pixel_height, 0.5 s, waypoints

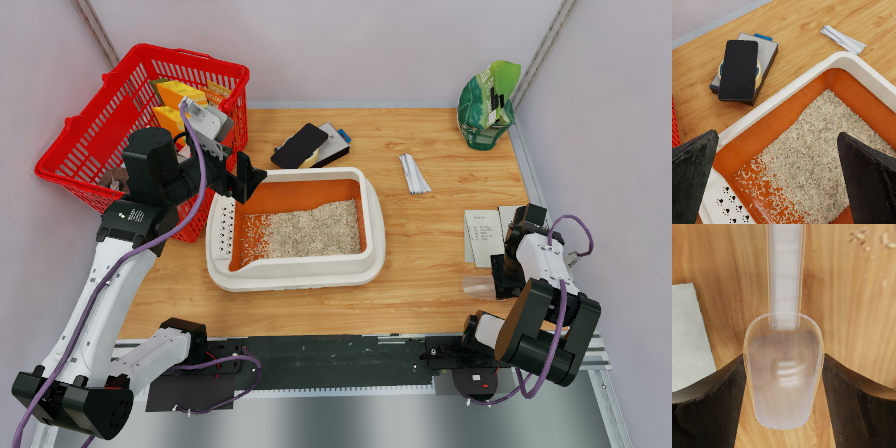R 410 907 339, 33 94 -3, -5 -2 -100, 59. L -158 610 470, 59 27 76, 80 -3 -61, 88. Camera 934, 2 87 49, 100 -2 0

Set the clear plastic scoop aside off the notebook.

R499286027500500500513 L245162325
